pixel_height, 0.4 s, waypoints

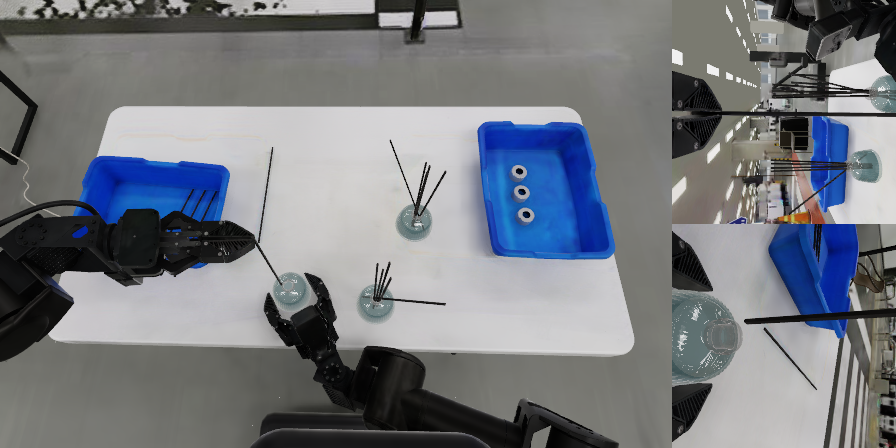R -126 833 218, -44 41 80, 87 0 49, 80. L -145 535 203, 98 18 8, -8 0 100, 3. Camera 856, -3 92 39, 100 3 0

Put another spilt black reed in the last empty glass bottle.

R289287021499500499480 L254246305500500500497
